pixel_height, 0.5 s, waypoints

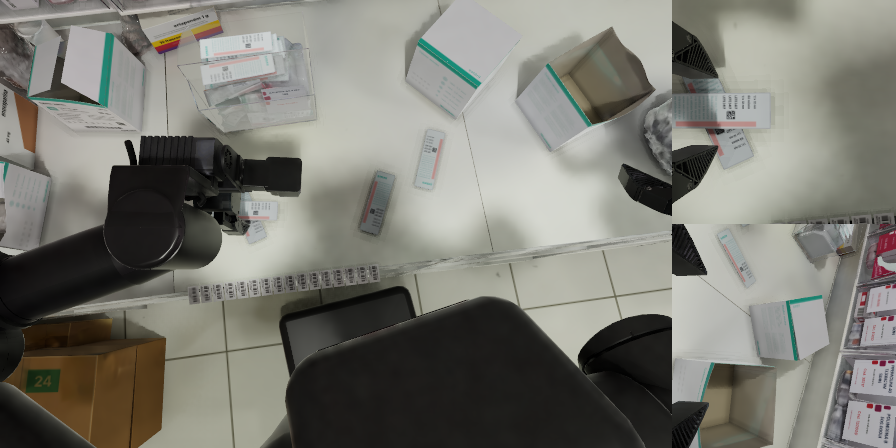R 434 495 209, -47 57 67, 81 -1 58, 103. L -170 651 154, 1 100 0, -2 0 -100, 61. Camera 695, 0 98 19, 100 0 0

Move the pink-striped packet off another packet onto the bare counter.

L244209025500500501491
